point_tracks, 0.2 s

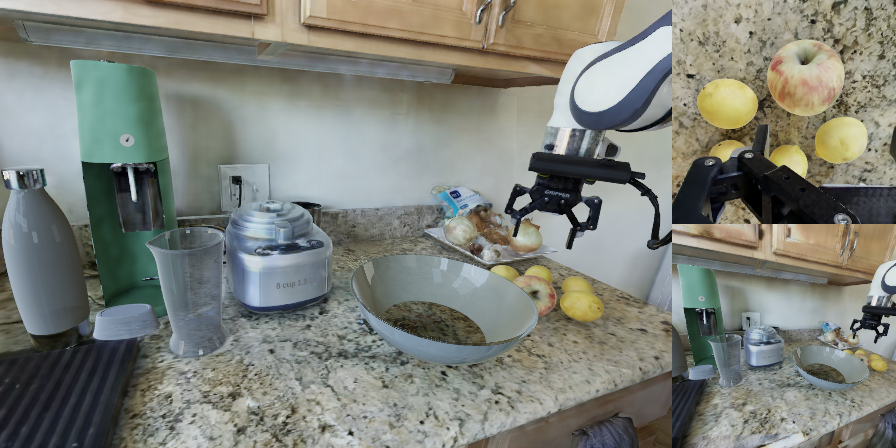R 403 36 652, -8 94 33, -87 -22 43, 88. Camera 370, 5 -95 -32
0: (558.5, 182.7, 0.613)
1: (572.4, 249.5, 0.629)
2: (510.2, 235.9, 0.676)

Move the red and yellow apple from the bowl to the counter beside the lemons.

0: (562.3, 176.4, 0.614)
1: (579.0, 242.7, 0.629)
2: (515.6, 231.3, 0.676)
